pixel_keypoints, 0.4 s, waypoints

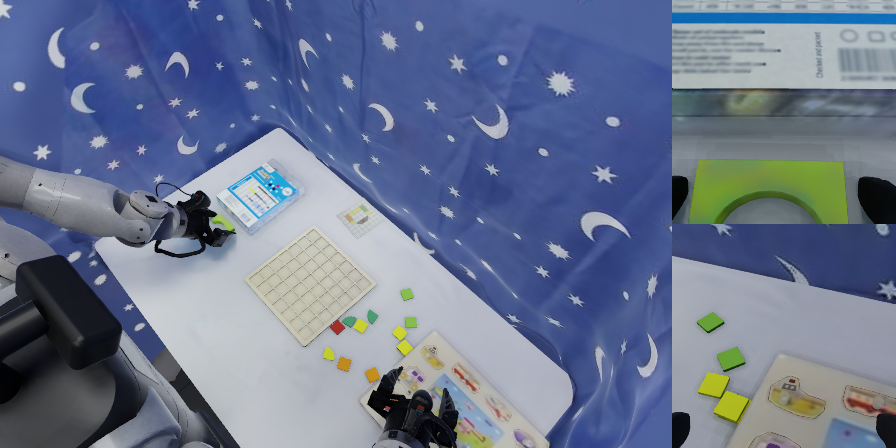R 150 290 807, 35 -33 88, 90 39 -21, 82. L -290 3 1135, 45 5 89, 69 62 -38, 75. Camera 984, 0 -52 -85

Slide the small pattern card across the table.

L346485467393506471373474470
